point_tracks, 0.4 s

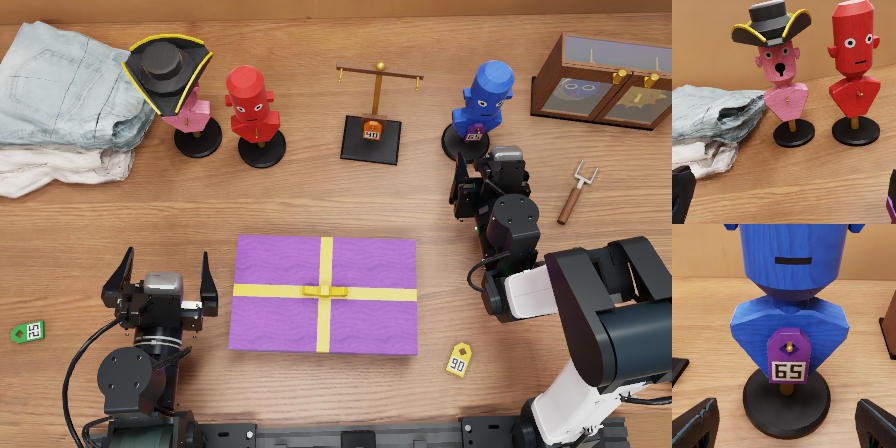R 228 -101 889, -3 -82 57, 100 -3 0, 63. L -222 45 750, -1 -90 44, 98 7 17, 91. Camera 899, 0 -33 -94
0: (495.9, 222.5, 0.821)
1: (455.0, 160.7, 0.889)
2: (507.8, 159.1, 0.889)
10: (157.0, 348.6, 0.697)
11: (211.3, 260.7, 0.759)
12: (124.4, 255.8, 0.740)

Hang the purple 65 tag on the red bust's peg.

0: (496.0, 220.7, 0.822)
1: (455.1, 159.0, 0.890)
2: (507.4, 157.5, 0.891)
10: (157.0, 348.6, 0.697)
11: (211.3, 260.7, 0.759)
12: (124.4, 255.7, 0.740)
